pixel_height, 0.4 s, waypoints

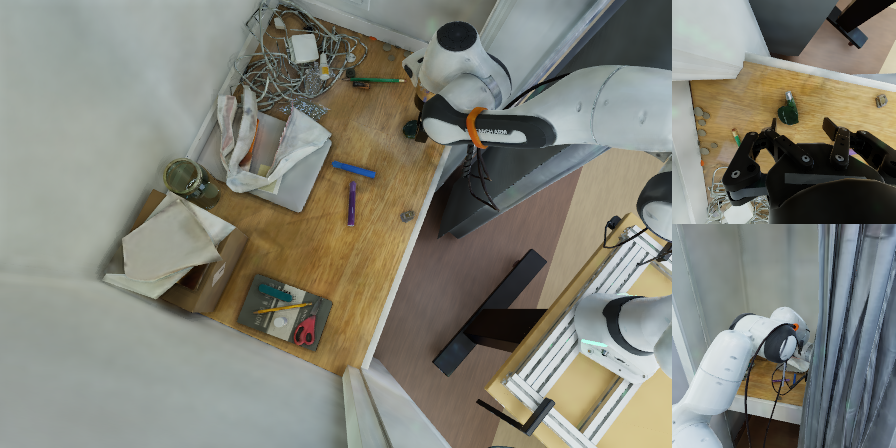R 217 1018 465, 1 100 -2, -20 -2 -98, 80. Camera 1102, 0 98 20, 100 0 0

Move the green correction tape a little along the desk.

R419119086502497501499
